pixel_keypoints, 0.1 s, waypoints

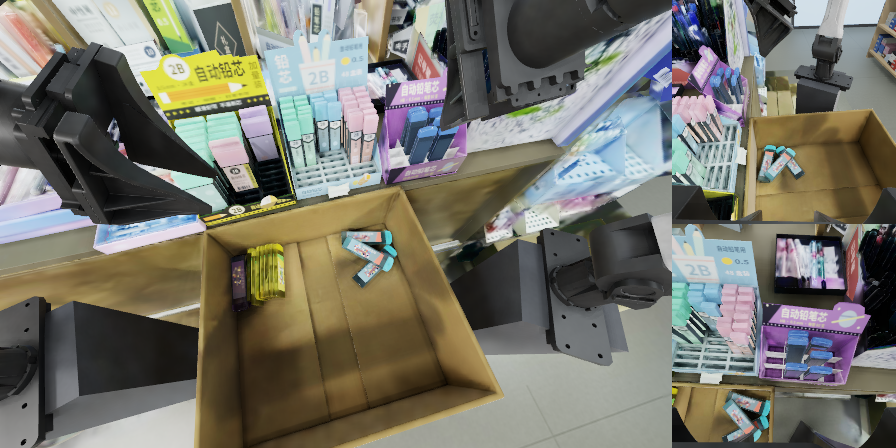R 151 -120 279, -15 -17 97, 96 -27 10, 50. L -139 -35 253, 89 10 44, 14 87 -48, 44. Camera 519, 0 -48 -88

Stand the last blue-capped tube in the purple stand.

done
